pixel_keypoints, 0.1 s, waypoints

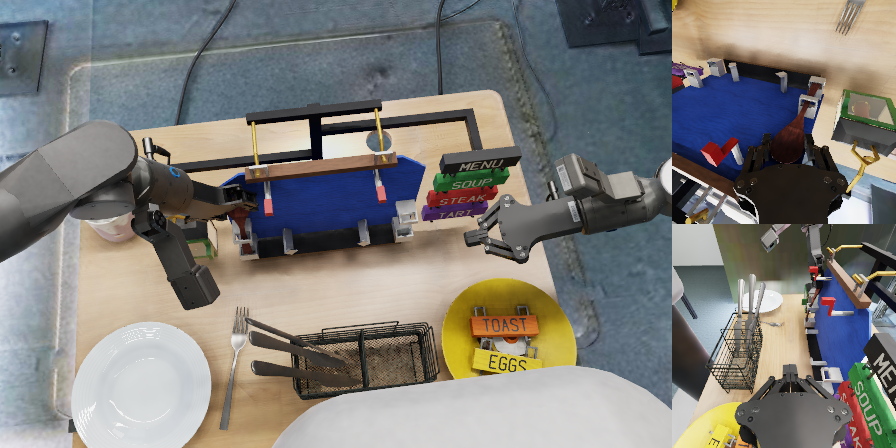R 177 20 737, -94 24 25, -15 -93 35, 0. L -141 -20 782, 35 11 93, -91 26 31, 44. Camera 912, 0 -36 -93

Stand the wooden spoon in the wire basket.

R725491500634533499631512499 L347460483382487485418471487
